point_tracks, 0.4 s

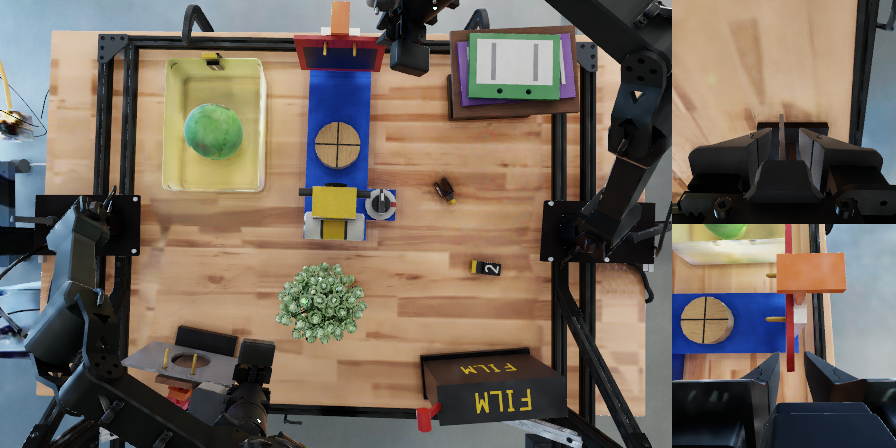R 75 -298 567, -42 1 91, 4 -100 3, 19. L -150 273 642, -19 -1 98, -19 98 -3, 22. Camera 737, -2 -3 -100
0: (435.5, -13.3, 0.458)
1: (383.4, 45.3, 0.566)
2: (384.2, 20.4, 0.567)
10: (247.7, 414.0, 0.524)
11: (248.5, 390.2, 0.641)
12: (253.2, 366.6, 0.642)

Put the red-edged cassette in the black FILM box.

0: (426.7, -4.7, 0.474)
1: (377.7, 51.1, 0.582)
2: (378.6, 26.5, 0.583)
10: (247.8, 414.0, 0.524)
11: (248.5, 390.3, 0.641)
12: (253.3, 366.5, 0.642)
